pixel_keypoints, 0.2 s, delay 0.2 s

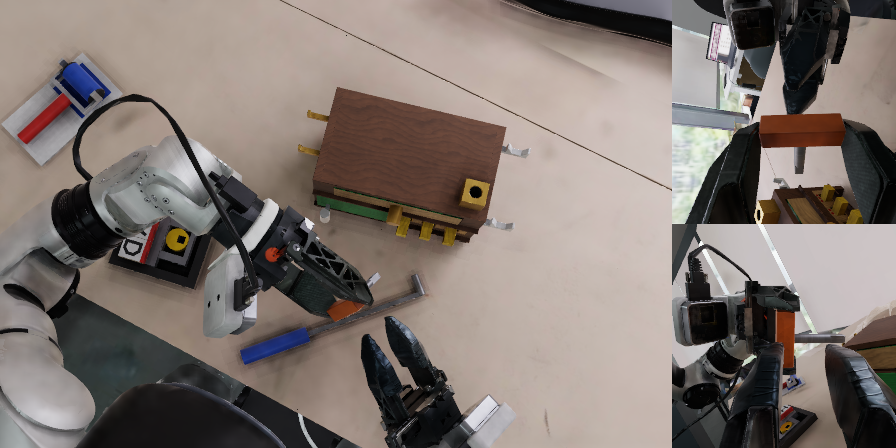R 40 99 665, -44 -87 -21, 68 -48 56, 26. L 9 66 659, 77 60 21, -48 33 82, 41. Camera 832, 0 -19 -98

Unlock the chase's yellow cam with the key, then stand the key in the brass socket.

R612845470553659506598634496 L397490500504621475516612526
